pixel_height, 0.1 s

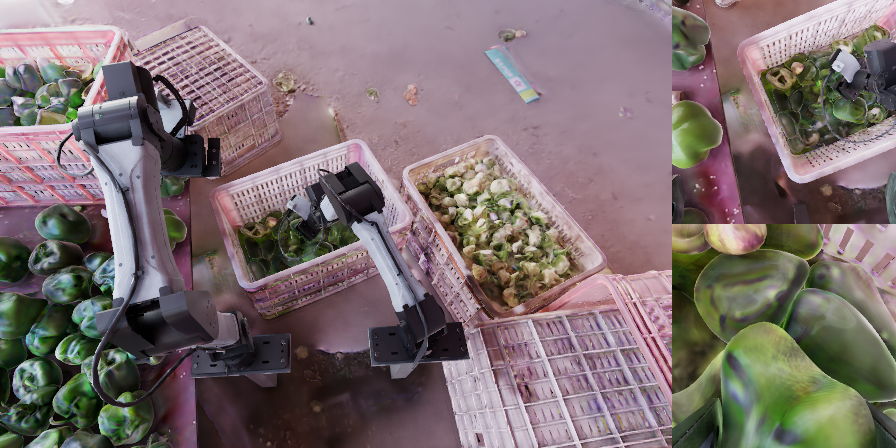R -125 1070 625, -48 83 29, 51 0 86, 64. L -278 537 444, -2 88 47, 100 1 3, 98. Camera 1202, -2 86 51, 100 2 0

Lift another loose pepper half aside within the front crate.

R307230114498498498514 L191166665
